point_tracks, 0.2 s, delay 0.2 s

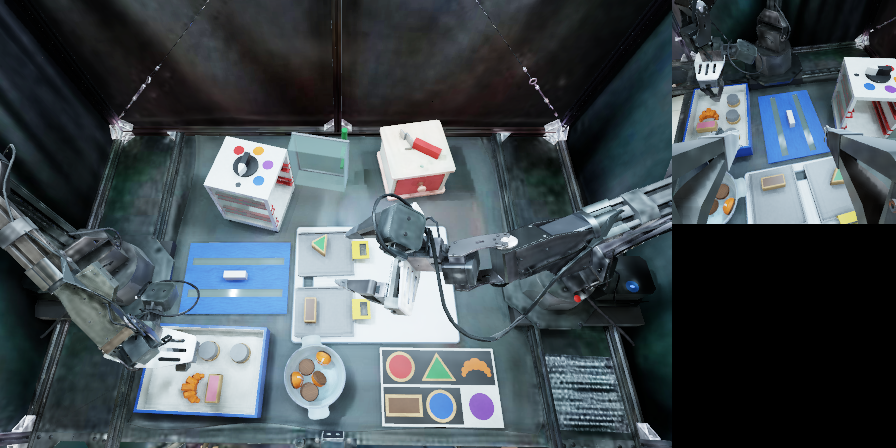R 16 50 583, -85 5 52, 20 -89 41, 61. L -314 261 750, 2 42 91, -100 -2 3, 50. Camera 878, -1 -42 -91
0: (425.4, 257.7, 0.521)
1: (341.7, 283.6, 0.567)
2: (352.1, 233.5, 0.600)
10: (142.7, 352.6, 0.641)
11: (153.8, 359.9, 0.751)
12: (189.9, 361.2, 0.749)

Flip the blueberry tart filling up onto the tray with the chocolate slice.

0: (425.5, 257.7, 0.521)
1: (341.8, 283.7, 0.567)
2: (352.2, 233.4, 0.600)
10: (161.3, 347.5, 0.652)
11: (169.5, 355.0, 0.762)
12: (204.9, 356.4, 0.760)
